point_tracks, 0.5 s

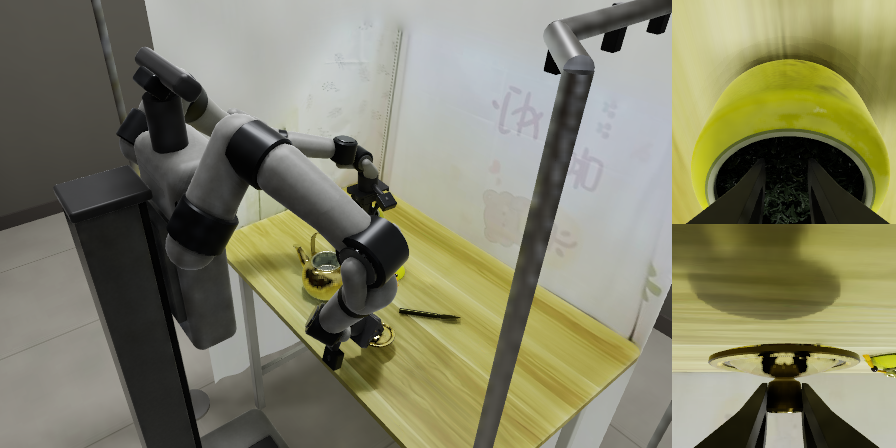R 90 232 1228, 57 28 77, -64 -44 64, 18. L 89 -26 1560, 2 82 57, -86 31 -42, 24. Camera 945, 0 -83 -56
0: (346.4, 320.0, 1.136)
1: (382.3, 332.7, 1.216)
2: (370.7, 323.3, 1.240)
10: (368.1, 177.8, 1.492)
11: (360.9, 217.0, 1.551)
12: (373.8, 212.4, 1.569)

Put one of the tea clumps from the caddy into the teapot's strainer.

0: (346.4, 320.0, 1.136)
1: (379.6, 330.5, 1.222)
2: (373.4, 325.5, 1.234)
10: (367.3, 180.6, 1.495)
11: (361.9, 218.9, 1.556)
12: (371.0, 215.6, 1.569)
